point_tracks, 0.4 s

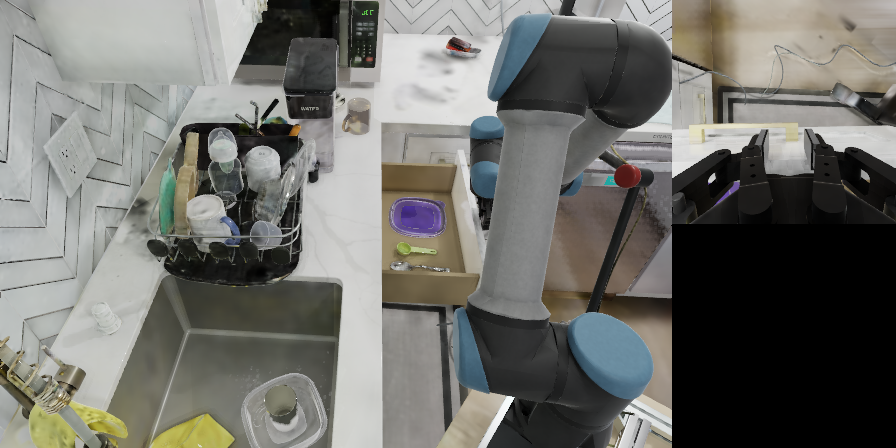R 394 -12 1266, 19 71 68, -6 70 -71, 33. Camera 814, 0 -72 -70
0: (485.3, 184.9, 1.184)
1: (482.6, 212.5, 1.285)
2: (485.8, 226.4, 1.247)

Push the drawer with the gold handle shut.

0: (461.3, 185.6, 1.188)
1: (449.9, 213.4, 1.291)
2: (452.2, 227.1, 1.253)
